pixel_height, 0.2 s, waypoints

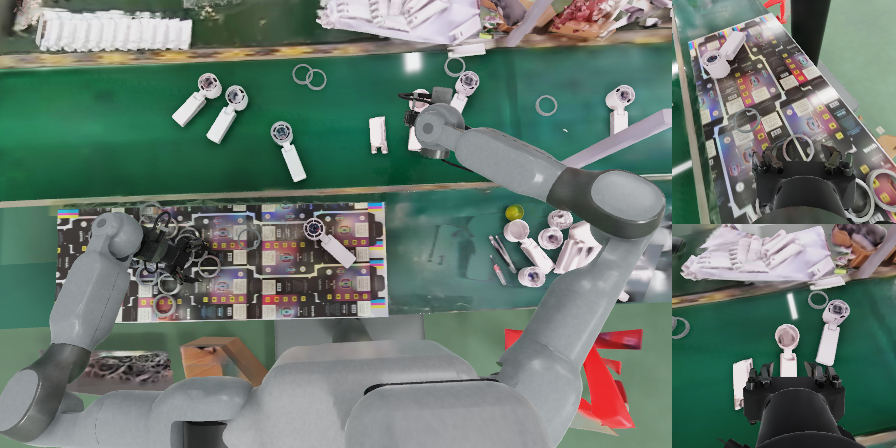R 223 1140 426, 5 91 41, 99 0 -11, 59. L -349 1201 37, 45 87 -21, -43 0 -90, 81. Camera 1237, 0 99 13, 100 0 0

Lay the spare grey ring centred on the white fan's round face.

R422118097500500500501 L207267036500500500499
